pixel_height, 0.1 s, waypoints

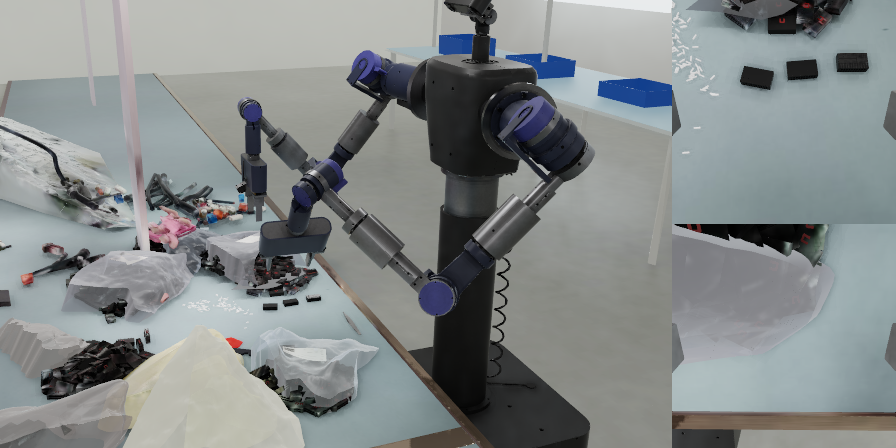R -249 760 2189, -1 100 -1, -35 0 94, 90. L -116 719 1694, -16 77 62, 97 0 26, 90. Camera 883, 0 34 94, 100 0 0

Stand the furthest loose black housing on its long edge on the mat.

R255212123500500500500 L288264161500499500499
